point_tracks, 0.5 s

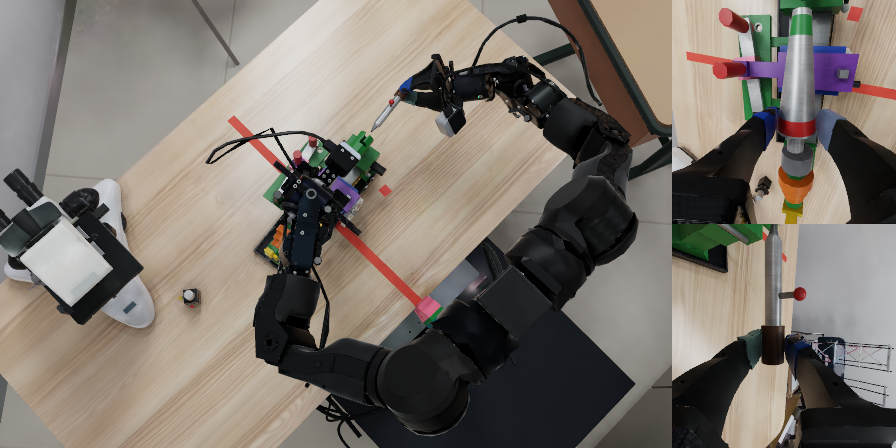R 128 -242 1341, -89 4 45, -40 -51 -76, 20. L -30 -57 1269, 7 -11 99, 76 65 2, 34. Camera 1402, 0 -23 -97
0: (468.5, 84.7, 1.287)
1: (408.6, 99.7, 1.356)
2: (401.5, 85.9, 1.326)
10: (311.8, 196.1, 1.150)
11: (330.6, 201.3, 1.270)
12: (307.2, 181.5, 1.269)

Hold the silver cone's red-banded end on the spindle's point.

0: (468.5, 84.8, 1.287)
1: (407.5, 97.7, 1.351)
2: (402.6, 88.0, 1.330)
10: (313.2, 198.2, 1.167)
11: (329.4, 201.1, 1.286)
12: (311.6, 185.8, 1.286)
